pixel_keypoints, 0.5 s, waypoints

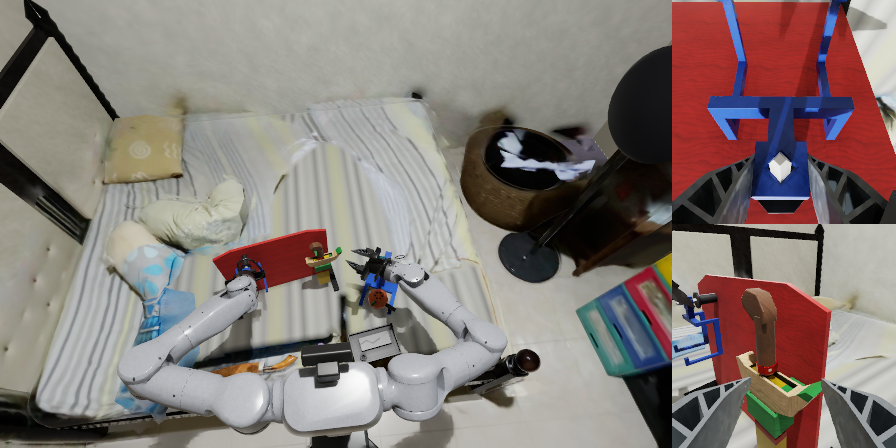R 57 124 1302, -85 -29 44, 49 -73 48, 45. L -340 176 1298, -18 -18 97, -96 26 -13, 30. Camera 1524, -2 -55 -84

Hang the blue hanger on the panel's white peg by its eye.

R547565499514561497523537502 L409585500409569501414568498
